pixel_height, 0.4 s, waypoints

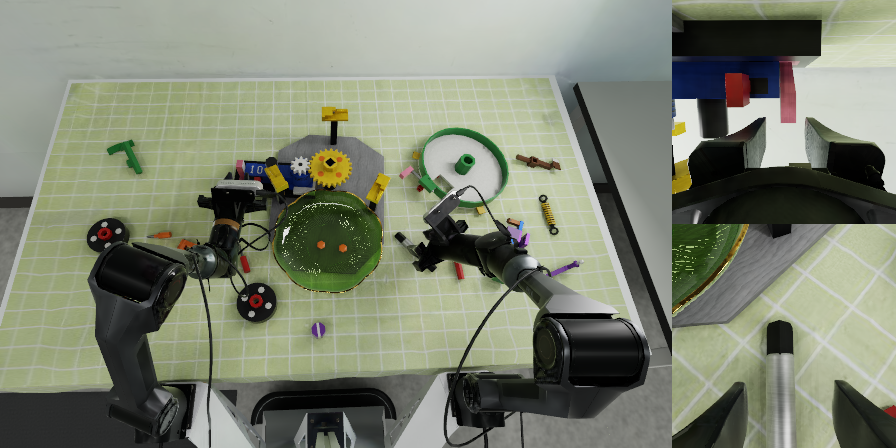R 212 814 322, -36 84 41, 74 -1 68, 45. L -194 783 458, 3 24 97, -100 0 4, 30. Camera 868, 3 91 41, 100 -3 0

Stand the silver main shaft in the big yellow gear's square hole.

R419246047496500502502 L239179085500500500501
